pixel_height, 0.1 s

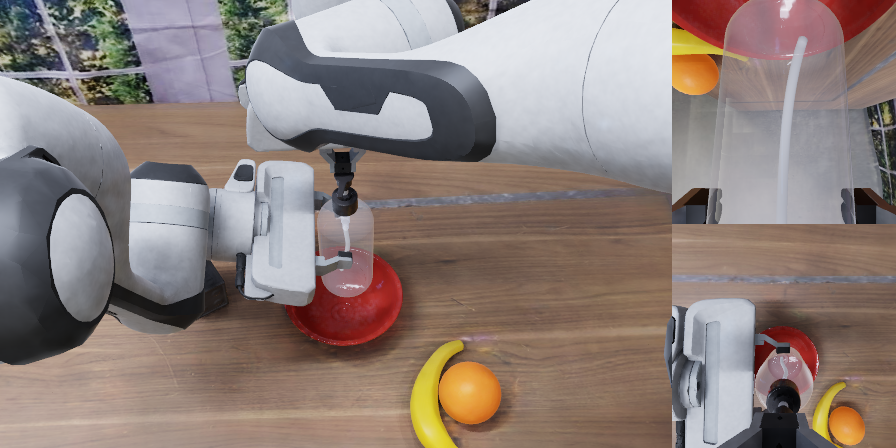R 7 566 567, 1 100 1, 100 -1 5, 0. L 7 689 564, 99 16 3, -3 -2 100, 66. Camera 869, 0 76 64, 100 0 0

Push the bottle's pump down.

R367147336500500502500 L329242173499500501460
